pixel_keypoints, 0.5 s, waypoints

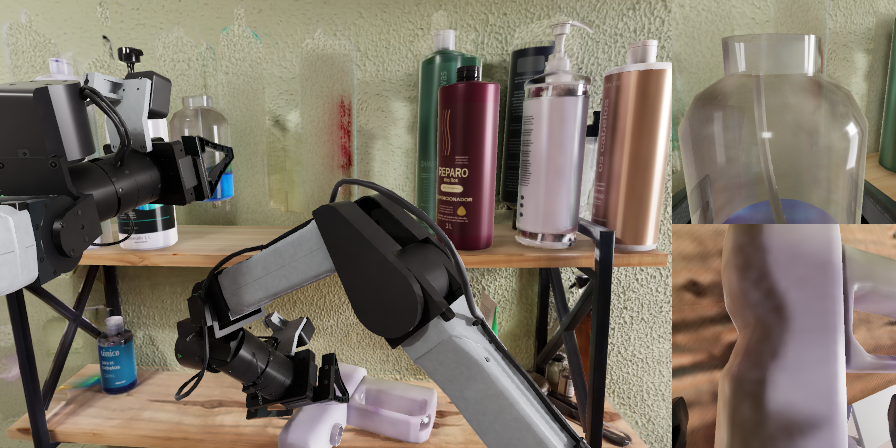R -33 264 636, 52 61 60, 85 -35 -39, 98. L -163 -83 516, 42 -37 83, 90 6 -43, 67. Camera 438, -2 -98 -19

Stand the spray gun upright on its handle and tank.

R435727523453786513514770518 L283441501382398518352399484
